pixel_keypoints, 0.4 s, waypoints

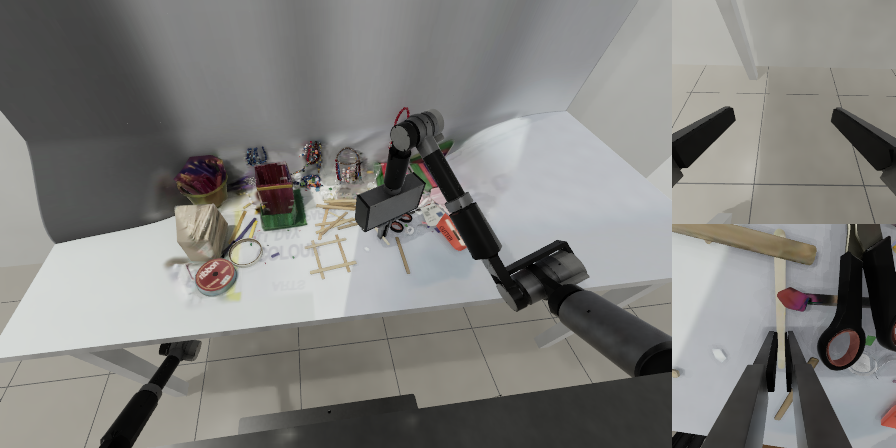R 120 25 753, -1 62 78, 87 -38 31, 5. L -475 276 1062, -8 -16 98, 99 -11 7, 82. Base. Head -7 50. Camera 611, 0 -63 -77

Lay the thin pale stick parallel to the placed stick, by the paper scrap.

R553470494543519496549515493 L358635500385610500357615500 B500500500
